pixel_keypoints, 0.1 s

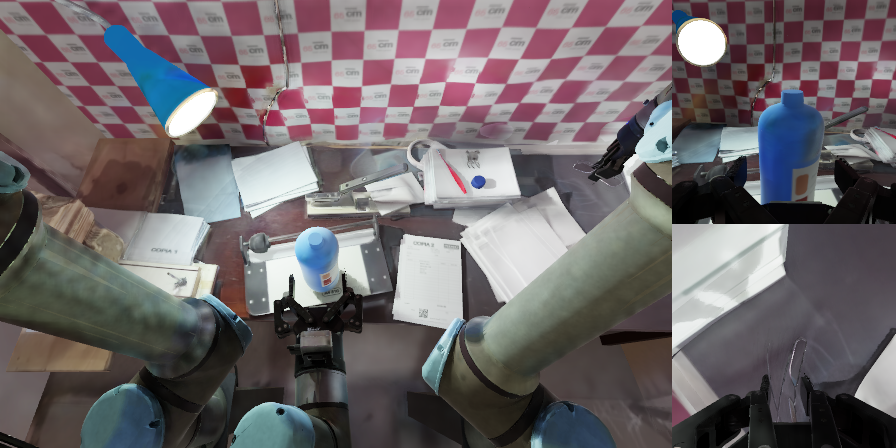R 652 -131 816, 2 44 90, -58 74 -35, 34. L -33 97 596, -5 -76 65, 100 -7 0, 88. Camera 748, -3 -44 -90

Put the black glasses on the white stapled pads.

R799373496761416490759425504 L484677500
